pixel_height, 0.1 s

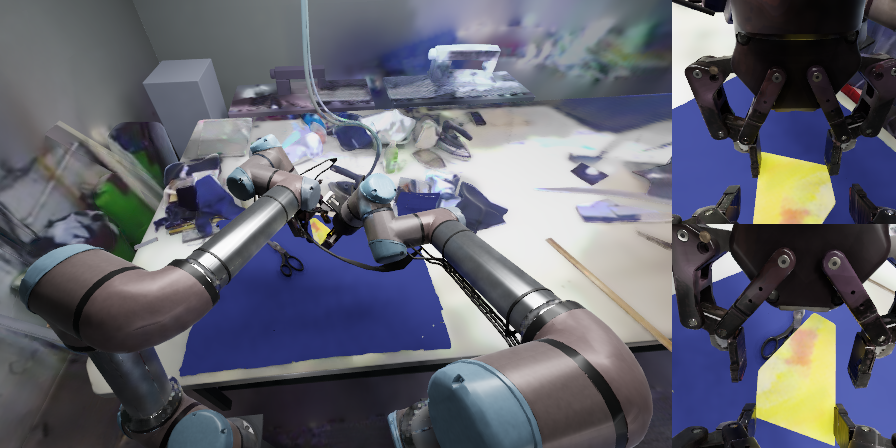R -34 708 582, -40 88 24, 51 0 86, 64. L -62 697 600, 44 85 -27, -53 1 -85, 87. Camera 969, -1 74 67, 100 2 0

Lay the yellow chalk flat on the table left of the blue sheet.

R329239260500500500490 L320233272500500500460
